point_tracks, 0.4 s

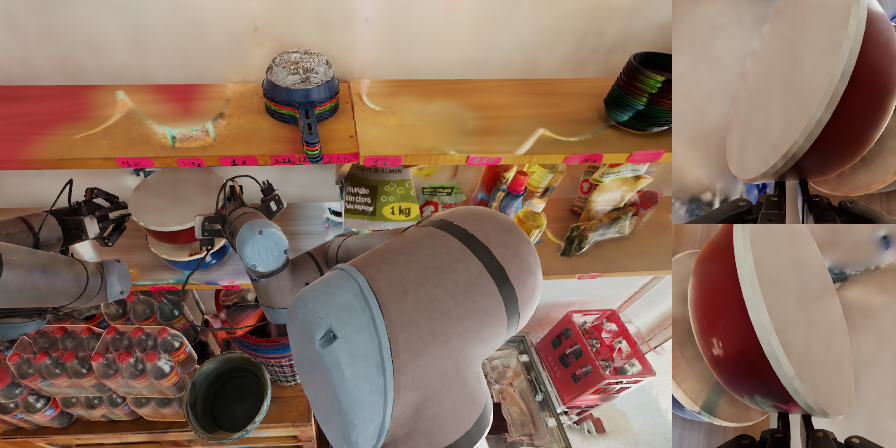R -247 -37 830, -44 -24 87, 7 -97 -23, 11. L -473 -33 825, 36 -27 89, 10 96 24, 12. Camera 744, 1 -68 -74
0: (240.0, 220.1, 0.726)
1: (229.5, 214.6, 0.834)
2: (229.5, 201.4, 0.826)
10: (78.6, 223.3, 0.718)
11: (132.5, 216.3, 0.829)
12: (129.1, 202.8, 0.822)

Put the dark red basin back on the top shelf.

0: (231.3, 250.9, 0.666)
1: (220.4, 240.8, 0.773)
2: (220.3, 226.6, 0.766)
10: (60.7, 253.6, 0.662)
11: (121.7, 241.6, 0.772)
12: (118.0, 227.5, 0.765)
